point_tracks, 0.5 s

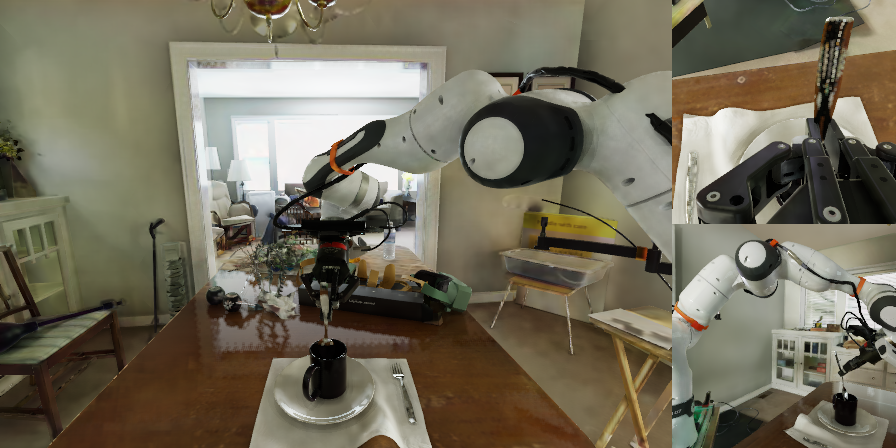R -20 184 646, -9 81 -58, -99 -1 14, 12. Camera 514, -1 -98 -20
0: (332.1, 262.3, 0.715)
1: (333.9, 314.3, 0.644)
2: (318.7, 313.5, 0.648)

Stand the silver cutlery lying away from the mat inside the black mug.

0: (331.4, 279.7, 0.728)
1: (330.7, 332.5, 0.658)
2: (321.1, 331.9, 0.660)
